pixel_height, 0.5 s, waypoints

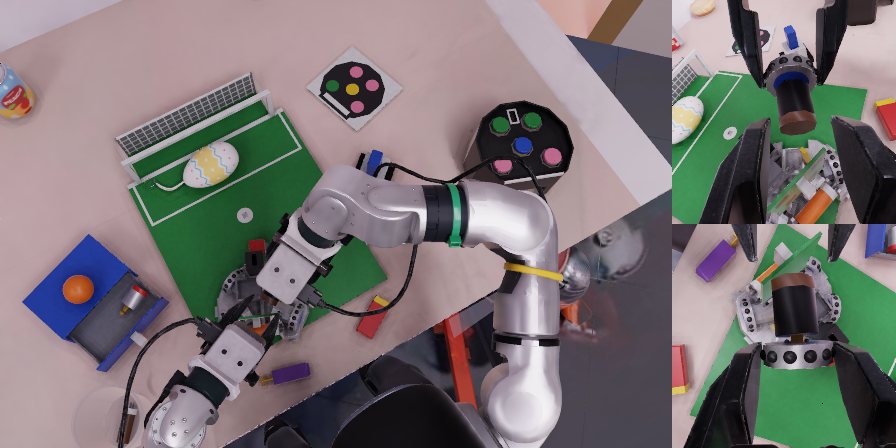R -64 740 185, -40 88 -25, -82 -22 53, 41. L -93 732 132, 45 38 81, 80 23 -55, 34. Camera 915, 0 95 32, 100 0 0

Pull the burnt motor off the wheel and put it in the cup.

R283271182500499503459 L257308189502499500502
